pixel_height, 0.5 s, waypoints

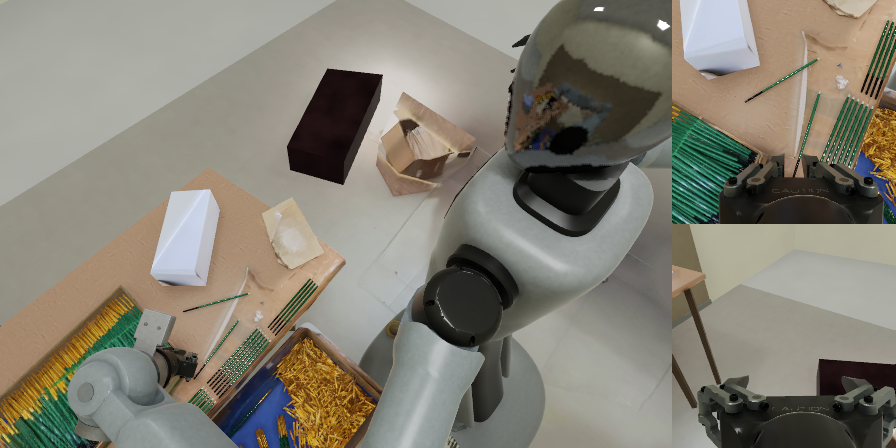R 461 751 957, -79 57 20, 24 -1 97, 101. L -283 843 213, -2 93 37, 97 11 -23, 20. Camera 1163, 0 86 52, 100 0 0

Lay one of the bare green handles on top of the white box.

L214343240457535504499
